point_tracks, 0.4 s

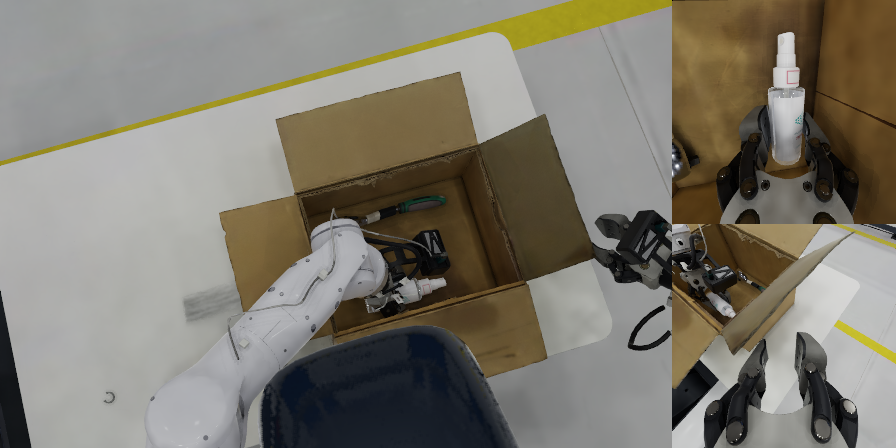R 382 17 1131, -73 -39 56, 56 -81 18, 33. L 100 120 1285, 40 29 87, 27 87 -41, 41. Camera 1309, 0 -22 -98
0: (673.3, 269.1, 1.063)
1: (584.9, 249.7, 1.126)
2: (602.9, 220.7, 1.135)
10: (369.9, 279.0, 1.181)
11: (400.8, 311.6, 1.273)
12: (389.9, 278.8, 1.298)

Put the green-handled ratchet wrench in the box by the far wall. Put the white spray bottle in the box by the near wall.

0: (673.6, 270.5, 1.063)
1: (585.0, 251.6, 1.126)
2: (603.4, 222.0, 1.136)
10: (370.6, 280.7, 1.183)
11: (399.8, 309.0, 1.279)
12: (391.9, 284.8, 1.297)
